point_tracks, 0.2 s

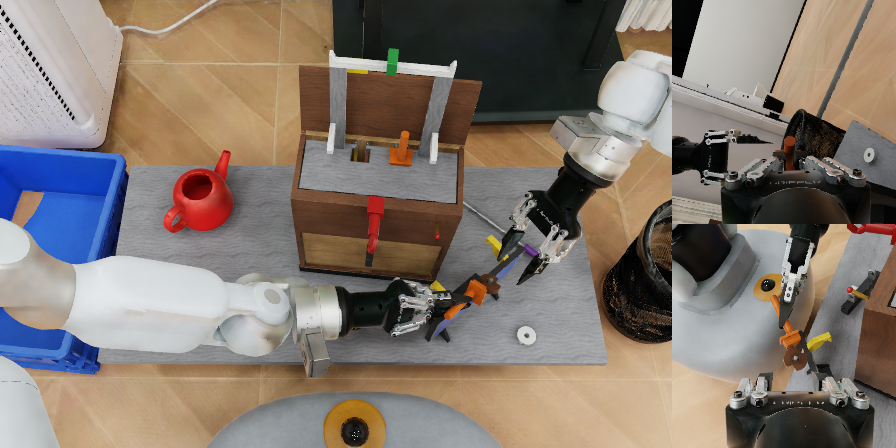R 255 64 880, -40 75 54, -40 -67 63, 46. L 185 113 867, 98 -4 18, -9 74 67, 11. Camera 1233, 0 -43 -90
0: (560.0, 205.1, 0.816)
1: (524.5, 284.3, 0.859)
2: (498.1, 251.9, 0.901)
10: (383.8, 308.5, 0.845)
11: (462.1, 309.7, 0.877)
12: (467.2, 295.8, 0.856)

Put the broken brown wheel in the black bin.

0: (558.4, 205.0, 0.814)
1: (522.8, 284.7, 0.857)
2: (496.1, 251.6, 0.899)
10: (387.4, 309.6, 0.850)
11: (466.4, 309.8, 0.877)
12: (469.9, 301.2, 0.863)
